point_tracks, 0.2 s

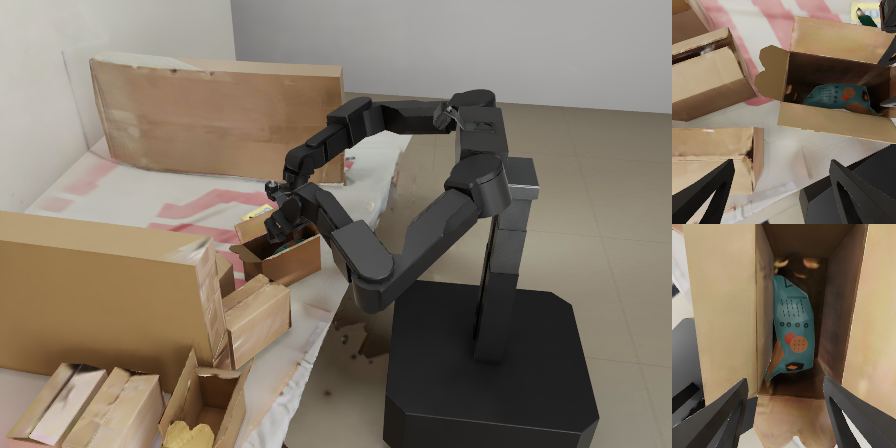R -116 -20 1844, -8 92 39, -69 -34 64, 62. L -140 21 1649, -39 50 77, 66 -43 61, 78. Camera 1220, 0 -83 -56
0: (298.4, 178.2, 1.797)
1: (305.3, 221.8, 1.818)
2: (287.1, 212.5, 1.871)
10: (298.3, 208.4, 1.556)
11: (295.5, 224.0, 1.679)
12: (268.5, 240.5, 1.619)

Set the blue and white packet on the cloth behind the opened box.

0: (294.2, 182.2, 1.798)
1: (300.8, 225.7, 1.820)
2: (283.1, 216.0, 1.873)
10: (299.2, 210.7, 1.554)
11: (296.2, 226.5, 1.677)
12: (268.9, 243.3, 1.614)
